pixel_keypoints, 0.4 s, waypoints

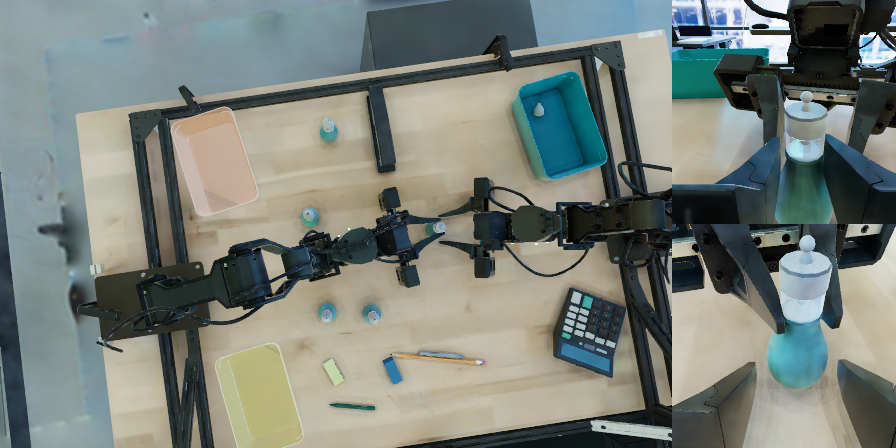R 216 9 982, -88 2 48, 1 -100 6, 46. L 189 9 952, 97 -23 12, 23 97 -4, 22. Camera 1009, 0 -6 -100

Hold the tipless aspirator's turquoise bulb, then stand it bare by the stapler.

R664506502602534502602480502 L539529500600517500597497499
